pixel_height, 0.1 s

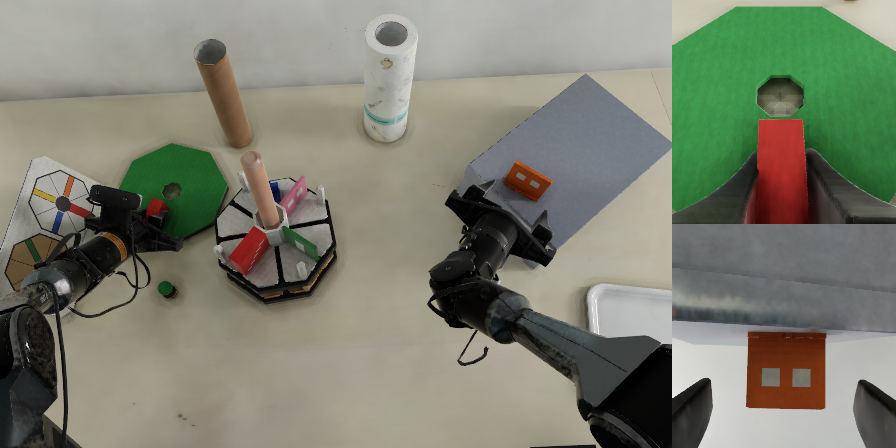R 258 711 332, 54 42 73, -81 0 59, 81. L -332 826 365, 18 69 70, 97 1 -26, 22. Camera 865, -1 92 39, 100 2 0

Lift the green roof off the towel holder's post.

R513204153500500500501 L156218033501499498478
